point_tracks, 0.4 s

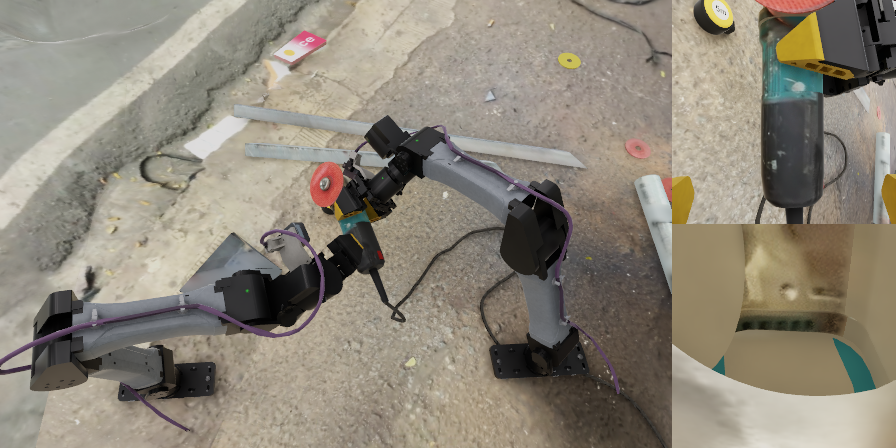R 29 -15 893, -68 61 40, 59 13 80, 61. L -4 61 786, 42 -39 82, 64 -51 -57, 93. Camera 945, -1 -46 -89
0: (389.9, 180.5, 0.845)
1: (338.2, 214.1, 0.860)
2: (359.4, 219.7, 0.925)
10: (302.9, 288.8, 0.688)
11: (353.6, 241.9, 0.754)
12: (315.6, 269.5, 0.819)

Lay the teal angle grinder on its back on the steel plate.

0: (389.9, 180.3, 0.842)
1: (343.1, 215.3, 0.871)
2: (353.1, 218.2, 0.903)
10: (304.6, 289.3, 0.690)
11: (354.1, 241.1, 0.755)
12: (316.3, 268.7, 0.820)
